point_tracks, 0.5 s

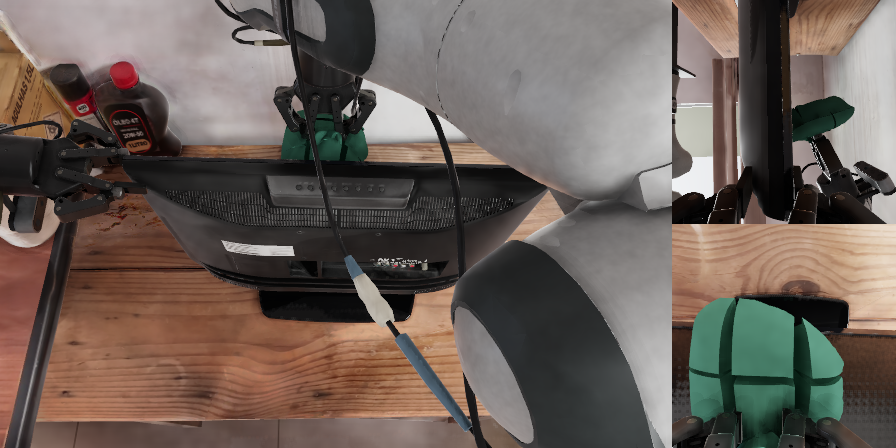R -17 -111 744, -4 70 71, 100 4 2, 30. L -258 -64 677, 98 6 20, -2 -93 37, 37. Camera 975, 0 -40 -92
0: (326.2, 70.6, 0.659)
1: (306.3, 146.2, 0.744)
2: (341.4, 147.5, 0.745)
10: (39.0, 167.3, 0.653)
11: (141.8, 155.7, 0.687)
12: (136.4, 194.5, 0.666)

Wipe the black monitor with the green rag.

0: (238.0, 70.6, 0.664)
1: (235.8, 146.1, 0.747)
2: (249.8, 147.0, 0.749)
10: (39.0, 167.3, 0.653)
11: (140.1, 167.9, 0.680)
12: (138.2, 181.9, 0.673)
